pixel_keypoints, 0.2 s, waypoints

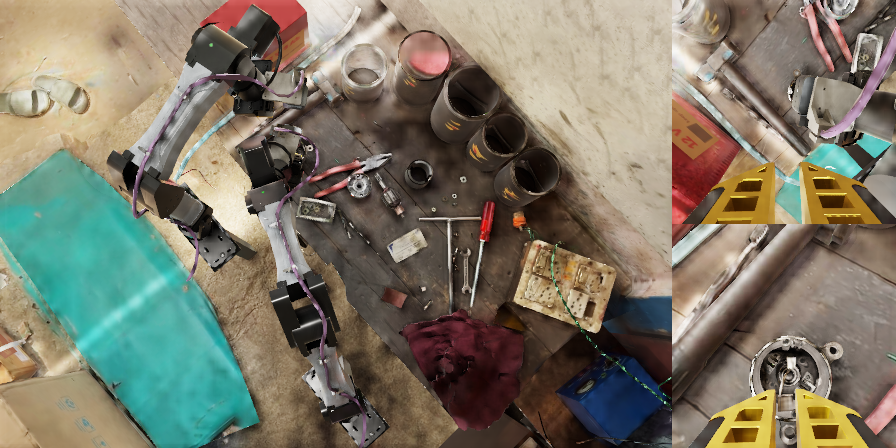R -107 -156 1280, 18 -48 86, 96 27 -5, 8. L -130 -235 1099, 25 16 95, -9 99 -14, 11. Camera 1301, 0 -13 -99

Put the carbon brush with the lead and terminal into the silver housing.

R441430505451395504460399504 L409284500433330500435312500
